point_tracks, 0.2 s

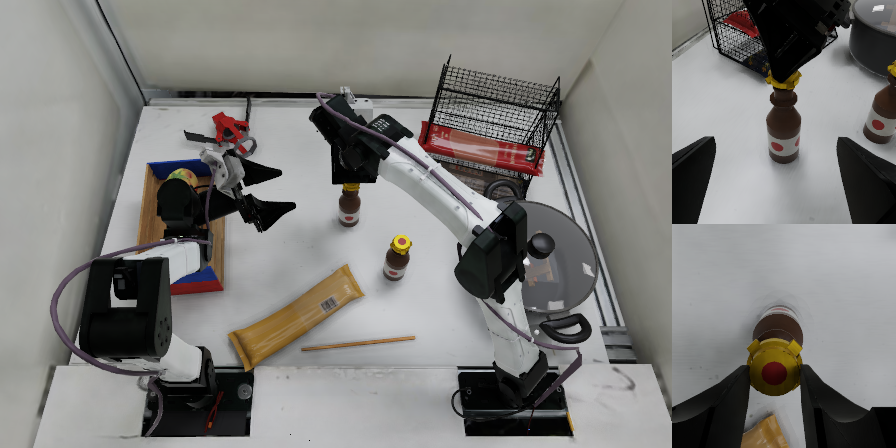R 32 -100 947, -3 -10 99, 100 -2 3, 32. L -107 -70 890, 92 -38 12, 39 80 -45, 80. Camera 951, 1 -49 -87
0: (355.8, 175.2, 0.827)
1: (339.1, 175.8, 0.946)
2: (364.2, 175.3, 0.947)
10: (222.9, 211.7, 0.876)
11: (290.1, 208.4, 0.868)
12: (272.7, 169.1, 0.913)

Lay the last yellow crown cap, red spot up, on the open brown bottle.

0: (355.4, 177.3, 0.833)
1: (340.1, 177.6, 0.952)
2: (362.7, 177.2, 0.953)
10: (222.8, 211.8, 0.876)
11: (290.1, 208.6, 0.868)
12: (272.6, 169.1, 0.913)
